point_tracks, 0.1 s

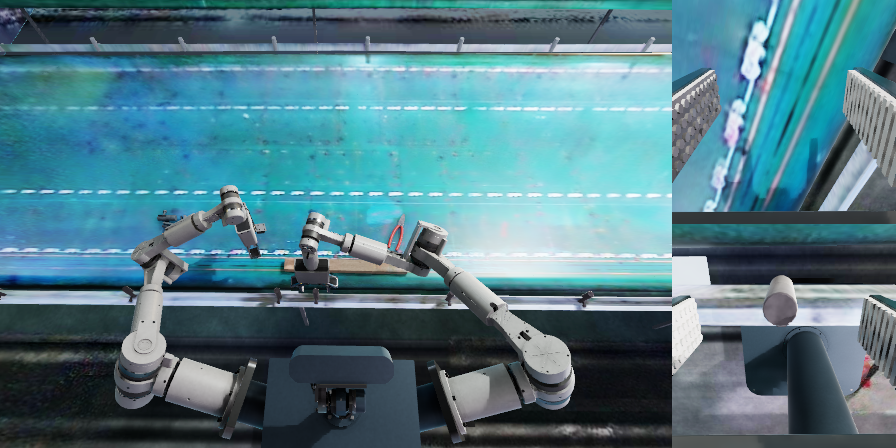R -66 208 1216, 0 48 88, 100 1 -1, 76. L -269 74 1248, 1 47 88, 32 83 -45, 62. Camera 1233, -1 -48 -88
0: (313.2, 275.1, 1.111)
1: (300.6, 288.3, 1.217)
2: (330.2, 288.7, 1.216)
10: (246.7, 229.8, 1.143)
11: (257.5, 257.3, 1.230)
12: (251.9, 235.9, 1.267)

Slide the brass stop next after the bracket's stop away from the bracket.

0: (312.9, 277.2, 1.117)
1: (301.9, 290.3, 1.223)
2: (328.4, 290.6, 1.222)
10: (246.7, 229.7, 1.143)
11: (257.5, 257.4, 1.230)
12: (251.8, 235.7, 1.267)
